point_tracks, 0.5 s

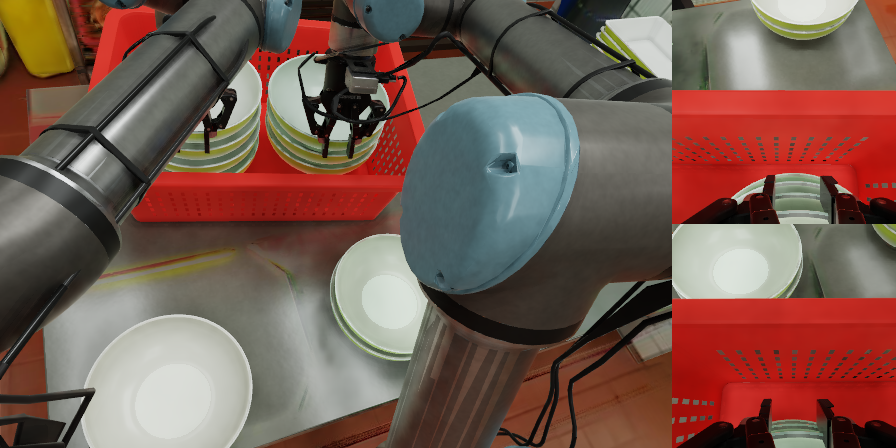R 2 -129 820, -13 78 61, -97 1 -23, 40. L -228 -127 748, -13 79 60, -97 1 -23, 40. Camera 775, 19 -53 -83
0: (347.7, 83.5, 0.747)
1: (354.1, 150.5, 0.827)
2: (320.5, 149.6, 0.813)
10: (188.2, 69.5, 0.676)
11: (172.6, 143.4, 0.742)
12: (211.9, 144.4, 0.755)

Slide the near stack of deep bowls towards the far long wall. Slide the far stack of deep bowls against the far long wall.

0: (347.4, 123.1, 0.753)
1: (349.8, 171.6, 0.857)
2: (317.2, 171.1, 0.844)
10: (187.7, 101.8, 0.680)
11: (173.5, 158.1, 0.769)
12: (211.5, 158.9, 0.783)
